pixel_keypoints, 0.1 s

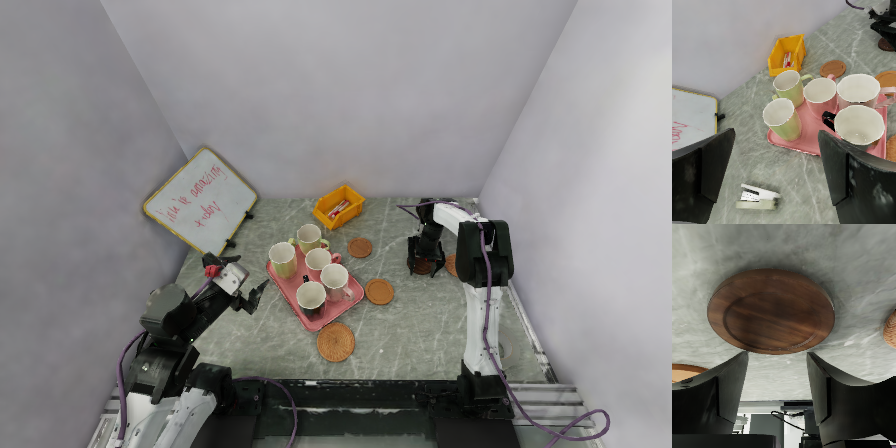R 292 160 921, -1 75 67, 99 12 -11, 62. L -199 109 639, 51 -59 62, 80 60 -9, 87. Camera 816, -1 -66 -75

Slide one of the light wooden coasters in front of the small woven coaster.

R598523454578560459601564459 L375629500433590500399549500
